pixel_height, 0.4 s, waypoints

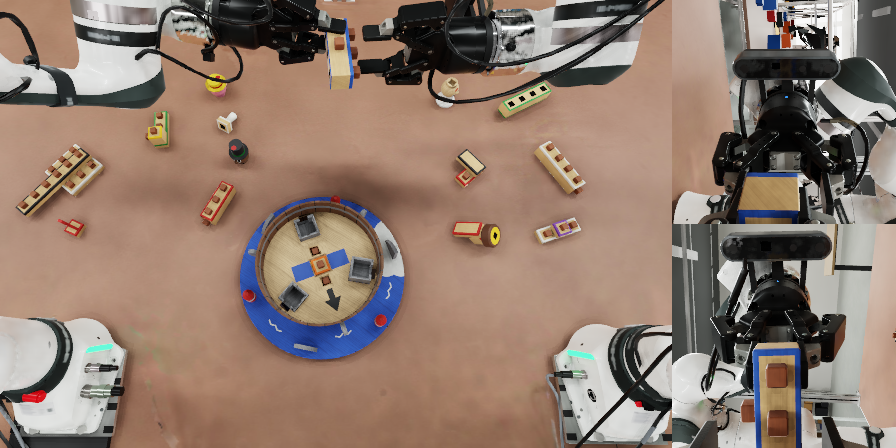R 39 447 412, -99 -4 -10, -4 100 5, 67. L -1 449 441, 99 6 -16, 5 -100 -5, 32. Camera 849, 0 95 32, 100 0 0

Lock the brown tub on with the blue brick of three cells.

R345052403501499500501 L337036400500500500468
